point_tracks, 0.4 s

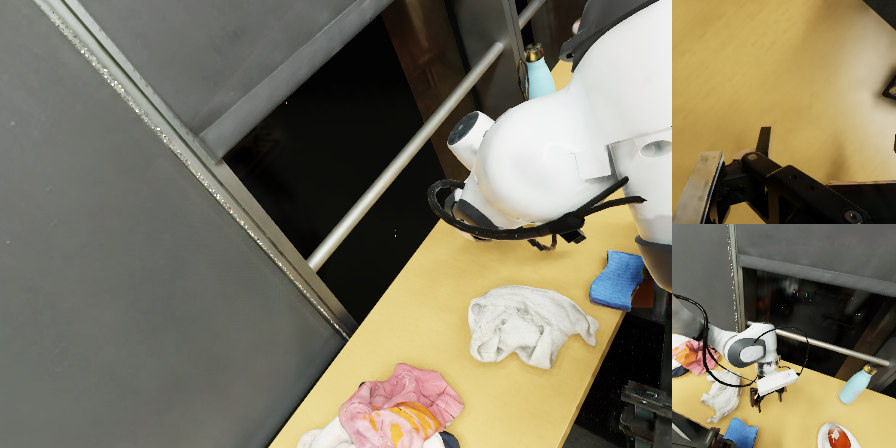R 478 2 793, 78 47 42, 2 65 -76, 88. Camera 743, -46 -67 -58
0: (537.2, 195.6, 0.743)
1: (558.2, 208.6, 0.835)
2: (583.3, 243.3, 0.752)

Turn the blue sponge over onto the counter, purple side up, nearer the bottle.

0: (547.2, 251.4, 0.647)
1: (566.0, 250.4, 0.744)
2: (613.2, 287.4, 0.656)
